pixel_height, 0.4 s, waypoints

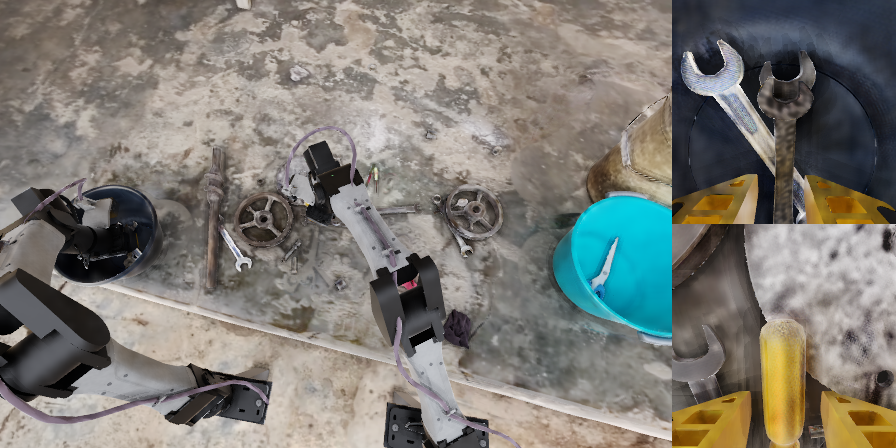R -41 737 318, -22 96 20, 39 -10 91, 34. L -509 713 214, -5 97 22, 97 0 23, 22. Camera 753, 0 94 35, 100 0 0

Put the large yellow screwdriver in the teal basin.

R321209013500500500466 L125244038500500500501
